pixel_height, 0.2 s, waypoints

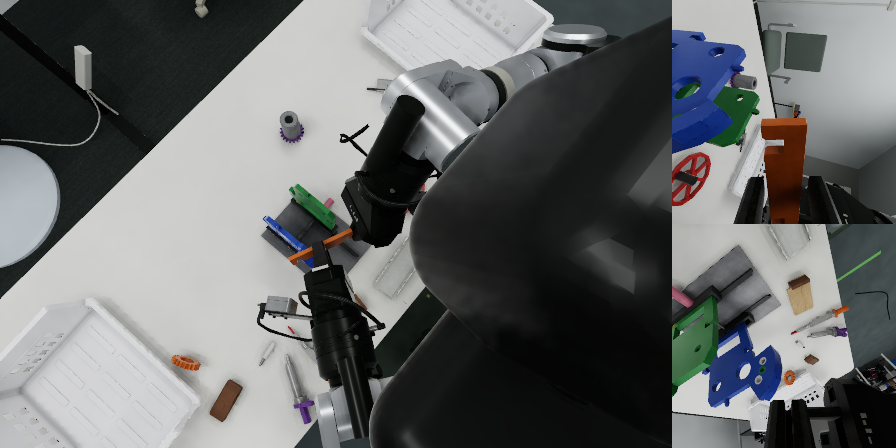R 34 658 115, -29 86 -42, 38 -30 -88, 6. L -21 655 77, -22 28 94, -19 -95 24, 33. Camera 932, 0 98 19, 100 0 0

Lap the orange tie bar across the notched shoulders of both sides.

R356232274500500500494 L324259279500500500500
